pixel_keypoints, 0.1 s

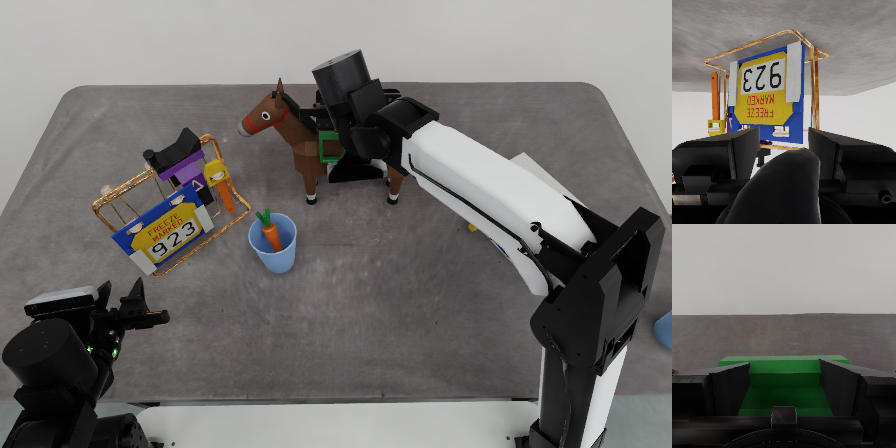R 32 -201 637, 0 -47 88, 100 0 0, 56. L -322 94 593, -12 -56 82, -99 12 -6, 43. Camera 695, 0 -52 -85

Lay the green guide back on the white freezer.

R537317442522297454545298454 L258690500268596500308589500
